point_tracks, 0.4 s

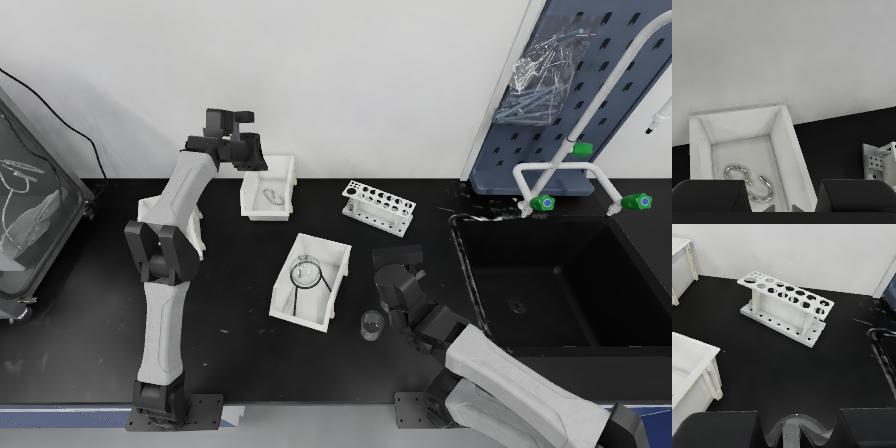R 135 123 745, 2 -46 89, 99 -12 -9, 12. L -215 -163 927, 37 -17 91, 93 9 -36, 14. Camera 812, 0 -62 -78
0: (401.4, 312.3, 0.639)
1: (386.5, 276.9, 0.746)
2: (400.1, 275.6, 0.744)
10: (235.9, 169.0, 0.817)
11: (267.9, 168.6, 0.920)
12: (258.0, 168.3, 0.933)

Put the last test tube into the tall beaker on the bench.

0: (401.4, 312.2, 0.639)
1: (381.5, 277.5, 0.748)
2: (405.2, 275.1, 0.743)
10: (236.0, 168.9, 0.817)
11: (268.1, 168.6, 0.920)
12: (257.9, 168.3, 0.933)
